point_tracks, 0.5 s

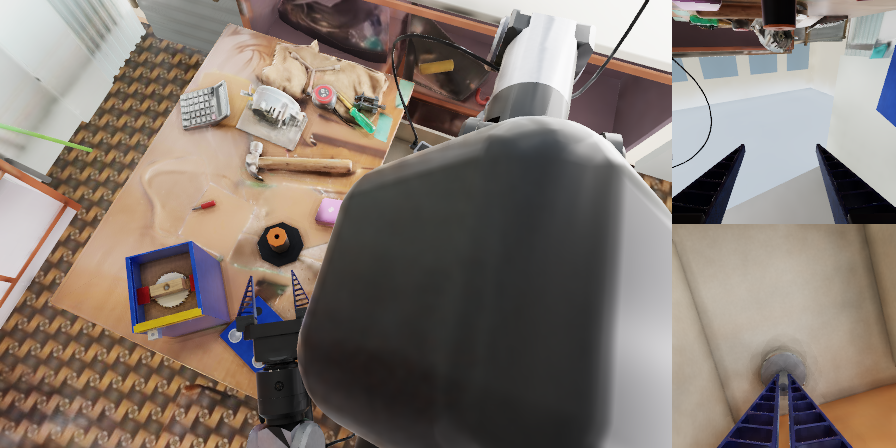R 266 -115 1087, -25 12 96, 60 -76 25, 10. L -118 101 709, -14 -94 32, -99 13 -5, 75. Camera 889, 0 -32 -95
0: (451.8, 173.1, 0.971)
1: (426.2, 187.5, 1.083)
2: (431.8, 179.9, 1.090)
10: (278.4, 345.3, 0.671)
11: (247.1, 281.9, 0.706)
12: (297.7, 274.9, 0.711)

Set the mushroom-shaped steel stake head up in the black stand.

0: (456.1, 167.0, 0.938)
1: (430.2, 181.2, 1.051)
2: (434.1, 175.9, 1.056)
10: (278.4, 345.3, 0.671)
11: (247.0, 281.9, 0.706)
12: (297.7, 274.8, 0.711)
